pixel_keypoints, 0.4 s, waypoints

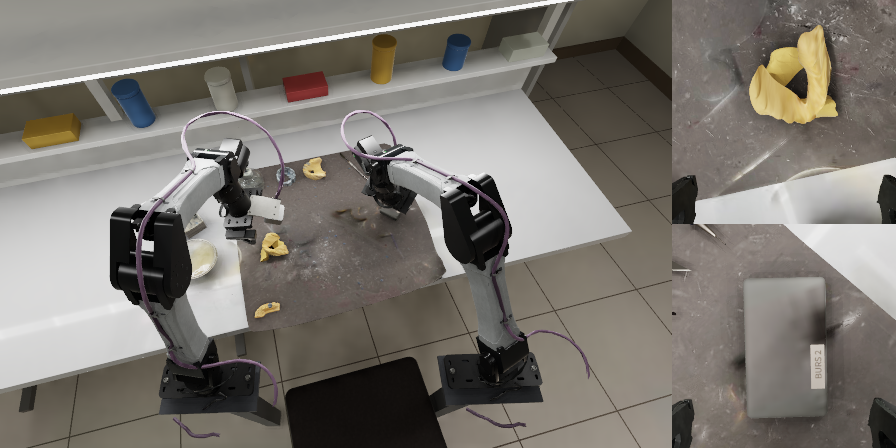R 153 -71 1023, 25 19 95, 83 46 -31, 80. L -203 4 927, 17 49 85, -4 87 -49, 81. Camera 908, -1 -52 -85

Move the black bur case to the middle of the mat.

R550443501541451499571473502 L413463535422529528435485525
